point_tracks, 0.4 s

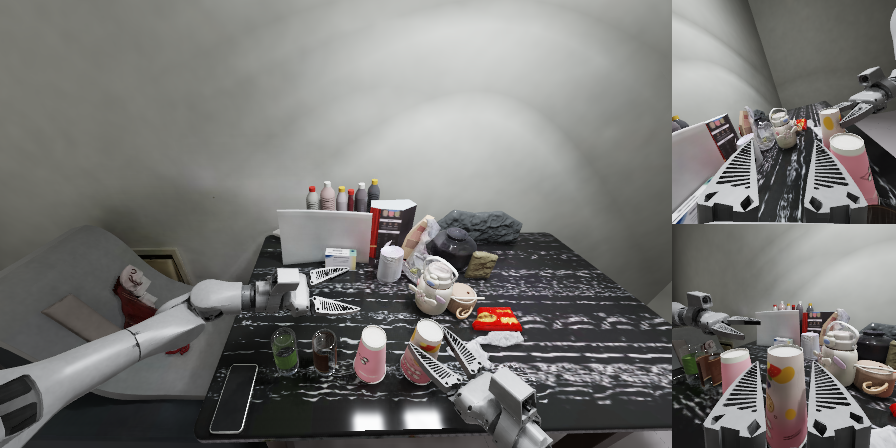R 221 276 583, -42 -38 82, 91 -22 36, 88. L 36 174 654, 95 1 32, 20 75 -62, 103. Base. Camera 676, 0 -84 -54
0: (473.8, 387.6, 0.485)
1: (411.0, 349.7, 0.564)
2: (446.1, 331.8, 0.603)
10: (304.9, 292.7, 0.616)
11: (355.2, 311.9, 0.616)
12: (344.3, 269.2, 0.692)
base: (0.000, 0.000, 0.000)

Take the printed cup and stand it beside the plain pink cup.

0: (501.3, 408.7, 0.440)
1: (428.8, 364.0, 0.518)
2: (466.3, 343.2, 0.557)
10: (304.8, 292.9, 0.616)
11: (355.2, 312.1, 0.615)
12: (344.2, 269.0, 0.693)
